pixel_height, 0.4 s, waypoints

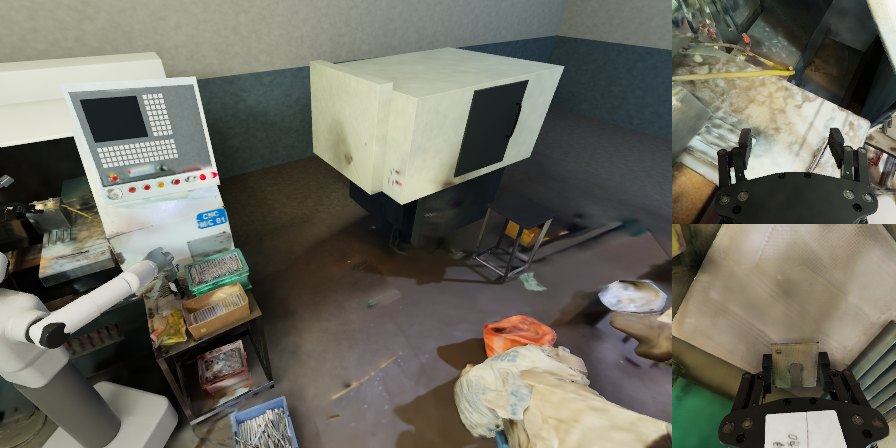R -839 1365 1190, -1 100 0, -93 0 36, 39. L -1362 844 1245, 41 58 70, 86 0 -51, 70. Camera 1383, 0 60 80, 100 0 0

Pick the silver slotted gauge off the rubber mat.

R177292043500500500461
